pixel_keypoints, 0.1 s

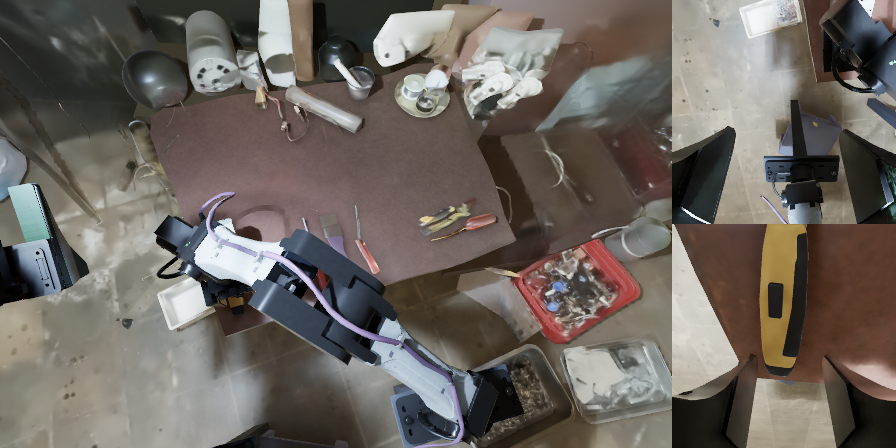R -204 147 773, -10 32 94, 94 -29 20, 54. L -326 54 404, -9 -11 99, 98 -20 7, 87. Camera 800, 0 -38 -93

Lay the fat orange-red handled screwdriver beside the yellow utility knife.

R409569444397597451436573456 L115630500253558500150591500
